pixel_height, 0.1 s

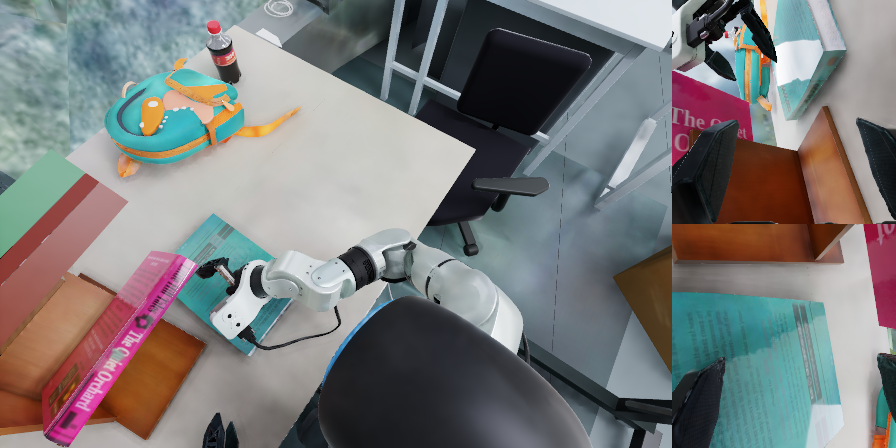R -204 577 147, -84 55 2, -47 -73 50, 79. L -163 587 -55, -8 24 97, 1 97 -24, 67. Camera 672, 0 90 43, 100 0 0

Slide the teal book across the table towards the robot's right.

R216288089508511500501 L227426085500500500501
